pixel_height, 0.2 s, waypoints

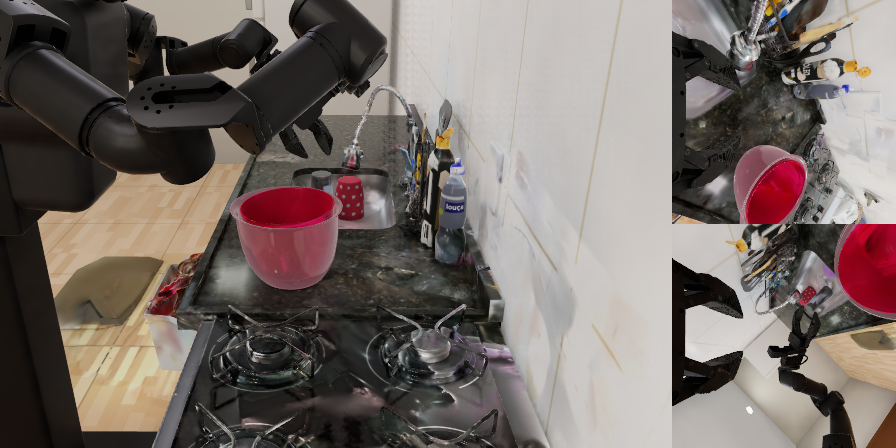R 6 220 1181, -7 25 97, -71 -69 12, 53. L -40 455 1385, 46 69 -56, -68 -14 -72, 72. Camera 747, 0 41 91, 100 0 0

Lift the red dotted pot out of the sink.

R336071527501500503493 L318159285500493500508
